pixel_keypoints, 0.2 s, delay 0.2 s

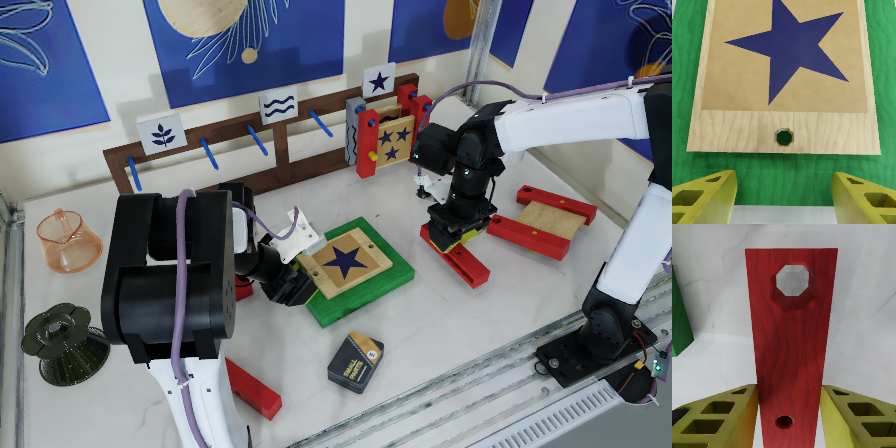R 214 36 862, -1 70 71, 86 -36 37, 32. L -60 96 829, 54 32 78, 54 58 -61, 51. Camera 693, 0 -71 -70

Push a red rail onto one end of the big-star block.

R606415511590495516599489503 L423557505476601507458564502
